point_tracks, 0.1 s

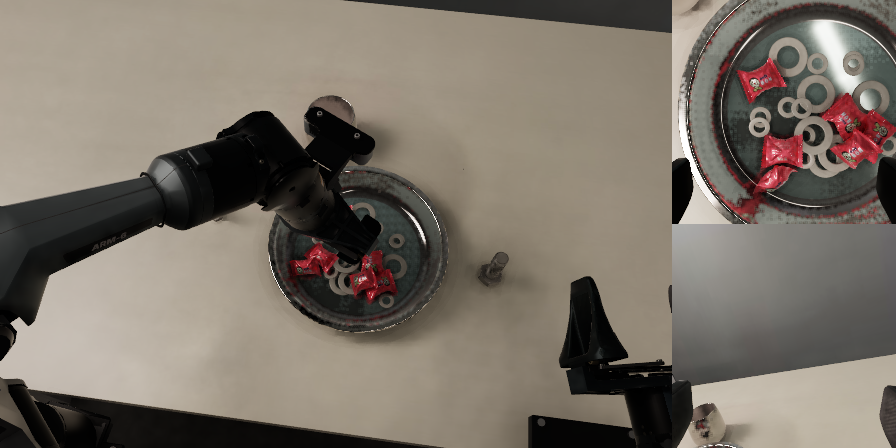R 261 62 514, -7 -92 38, 95 6 31, 100. L -15 -4 699, 17 23 96, 80 53 -27, 100. Camera 741, 0 -42 -91
0: (676.9, 442.5, 0.468)
1: (580.1, 294.4, 0.495)
2: (689.3, 296.9, 0.532)
10: (299.5, 192.5, 0.584)
11: (364.8, 248.2, 0.682)
12: (283.6, 194.8, 0.715)

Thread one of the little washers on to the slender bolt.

0: (677.0, 442.5, 0.468)
1: (580.2, 294.3, 0.495)
2: (689.4, 296.8, 0.532)
10: (326.1, 202.7, 0.600)
11: (379.9, 262.4, 0.698)
12: (301.4, 206.8, 0.730)
